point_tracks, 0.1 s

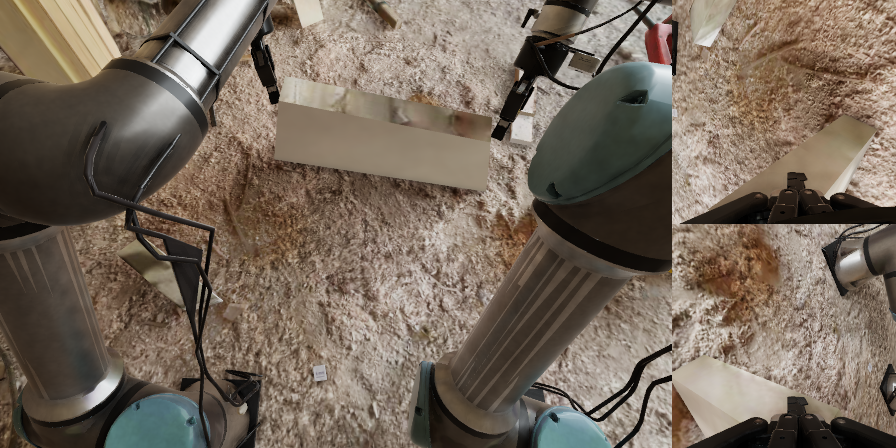R 322 -180 689, -31 83 46, -49 27 -83, 1. L -126 -262 719, 21 77 60, -15 -58 80, 0. Camera 764, -1 -39 -92
0: (533.5, 70.3, 0.635)
1: (499.4, 132.9, 0.698)
2: (498.3, 133.4, 0.681)
10: (254.7, 33.0, 0.647)
11: (274.9, 95.7, 0.727)
12: (275.0, 98.5, 0.711)

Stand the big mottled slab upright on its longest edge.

0: (531.8, 66.0, 0.642)
1: (498.2, 128.4, 0.704)
2: (497.2, 128.8, 0.688)
10: (258.1, 29.2, 0.654)
11: (278.1, 91.7, 0.734)
12: (278.2, 94.4, 0.717)
